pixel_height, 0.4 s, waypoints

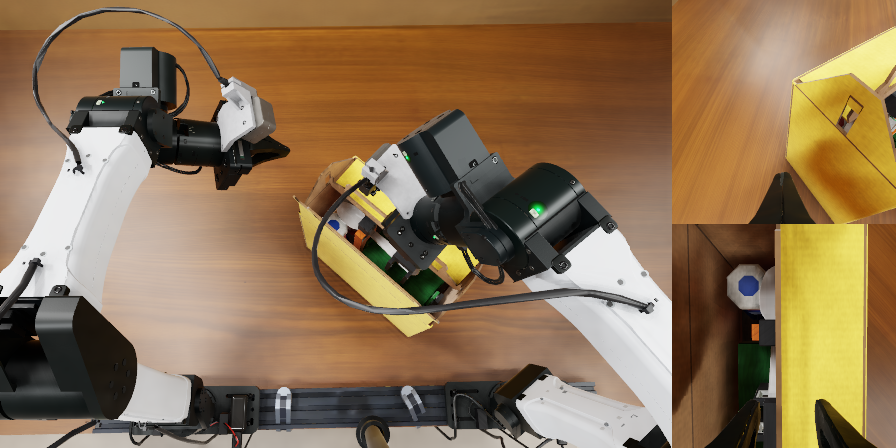R 86 552 181, -28 92 26, 68 0 73, 30. L -78 566 292, 85 50 17, 21 -3 -98, 0. Camera 791, 0 95 31, 100 0 0

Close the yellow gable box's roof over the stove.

R400221252502501503500
